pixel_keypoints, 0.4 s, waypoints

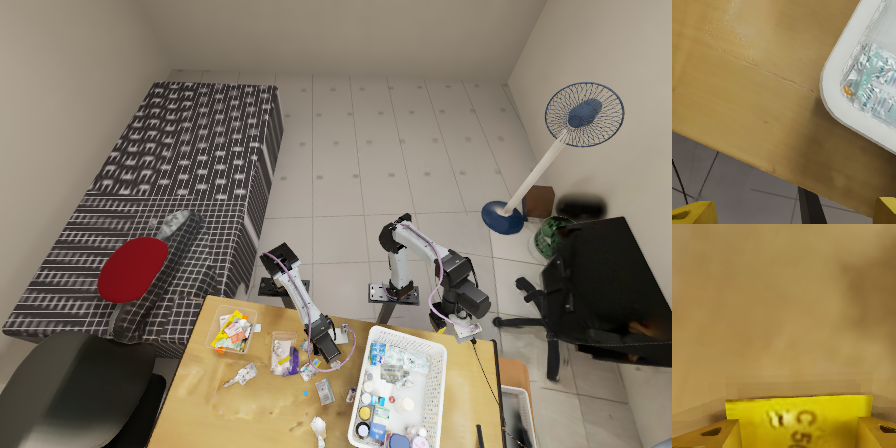R -45 452 1204, 9 51 85, 18 83 -52, 40. L 352 319 988, 11 83 55, -96 23 -15, 55. Camera 1269, 0 -54 -84

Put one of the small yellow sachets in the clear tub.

R483661472486662472487683476 L616613500600659499624647501
